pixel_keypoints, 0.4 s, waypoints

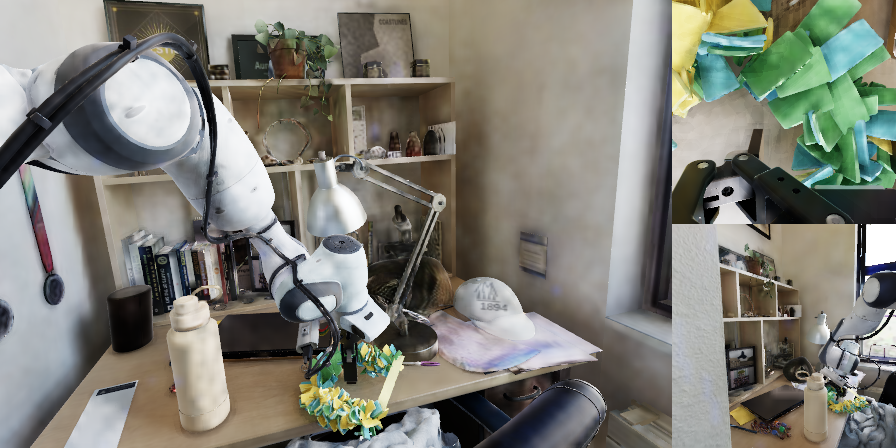R 34 325 768, 7 85 52, 1 -52 85, 85. Camera 490, -7 -98 -19

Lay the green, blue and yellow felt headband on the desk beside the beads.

R513656507516722542516697474
